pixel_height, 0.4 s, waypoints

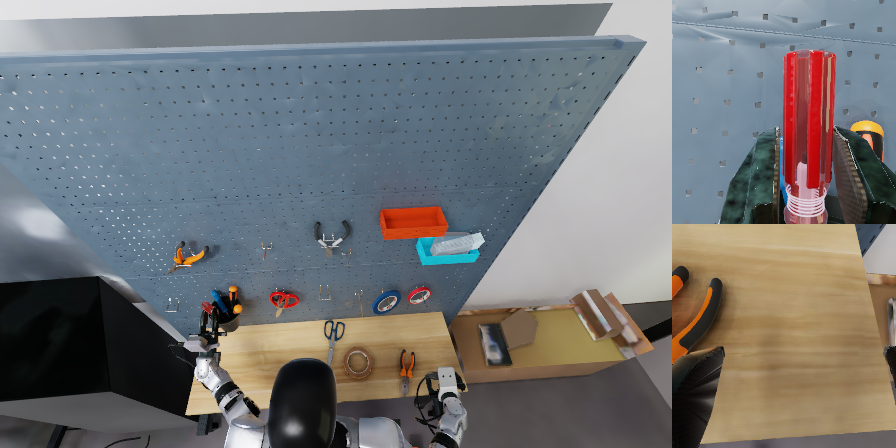R 344 1044 244, 12 62 77, 98 -22 2, 82. L -394 842 375, -3 -47 88, 100 -6 0, 23. Camera 1145, 0 75 66, 100 1 0

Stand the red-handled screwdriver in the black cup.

R430373094491495504481 L211312303501500500523
